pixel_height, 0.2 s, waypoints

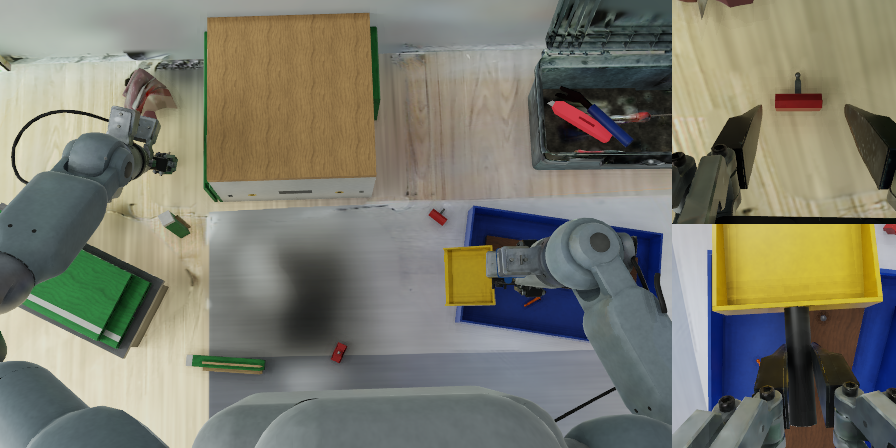R 308 1179 126, -7 100 2, -1 -2 100, 16. L -346 1280 365, 7 95 29, 98 0 -22, 54. Camera 1330, 0 98 18, 100 0 0

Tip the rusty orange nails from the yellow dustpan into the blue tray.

R493274137500503506484 L161159050500500500501
